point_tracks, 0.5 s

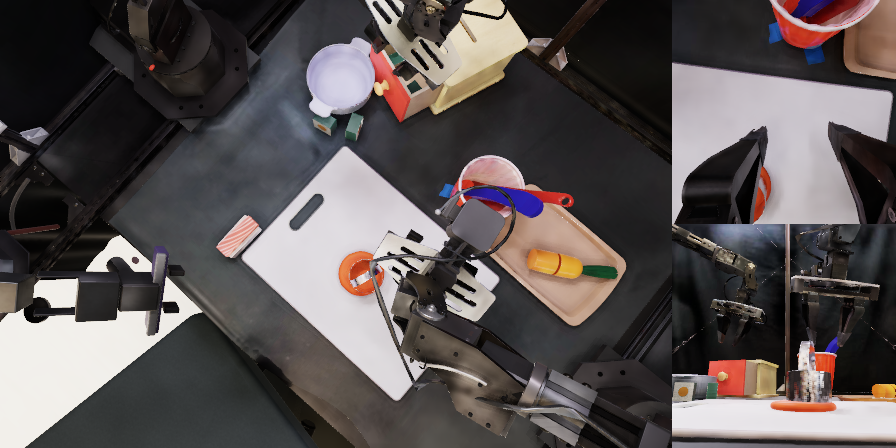R 144 38 587, 28 -31 91, 85 52 -9, 47. L 78 -242 589, -6 -10 99, -67 -73 -12, 30. Camera 705, -2 -13 -99
0: (428.9, 287.5, 0.478)
1: (415.0, 238.5, 0.590)
2: (455.0, 262.4, 0.584)
10: (409.1, 26.8, 0.470)
11: (377.9, 44.9, 0.586)
12: (400.6, 71.7, 0.592)

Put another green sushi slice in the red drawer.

0: (428.7, 287.4, 0.478)
1: (414.9, 238.4, 0.590)
2: (455.0, 262.4, 0.584)
10: (356.4, 103.1, 0.530)
11: (336.3, 114.0, 0.649)
12: (368.5, 126.4, 0.651)
